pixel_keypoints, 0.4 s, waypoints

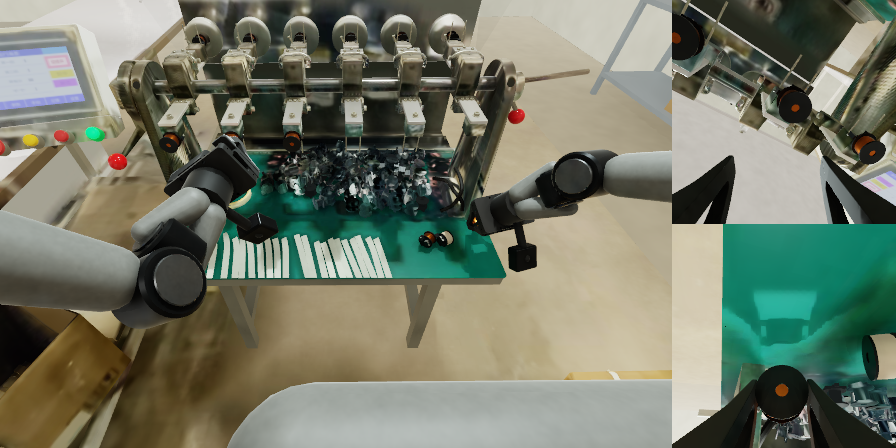R 292 -2 682, -13 25 96, -96 21 -18, 30. L -166 -103 490, -7 -62 78, -82 48 30, 54. Base. Camera 534, -1 -70 -71

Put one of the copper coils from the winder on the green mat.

R676476509644501503635503511 L367477516367426511405385510
